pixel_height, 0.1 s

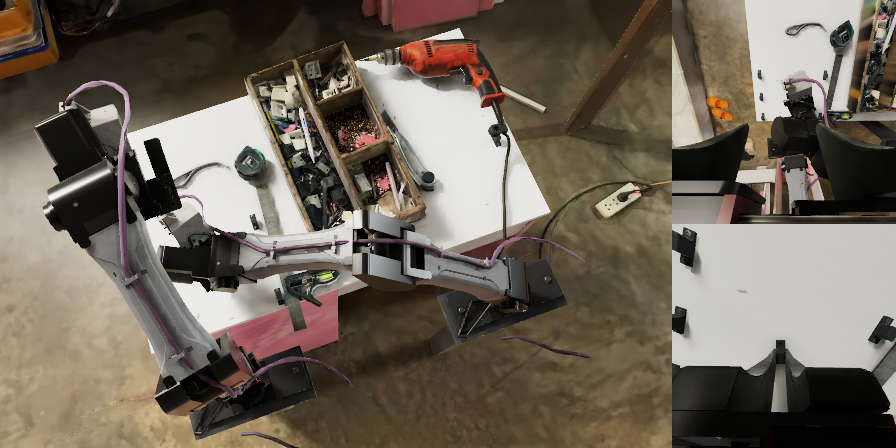R -234 1133 272, -36 85 38, 77 3 64, 10. L -289 838 290, -15 90 42, 94 0 34, 87. Camera 1151, 0 95 30, 100 0 0

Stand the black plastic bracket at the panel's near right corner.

R220270001497500496490 L138208314
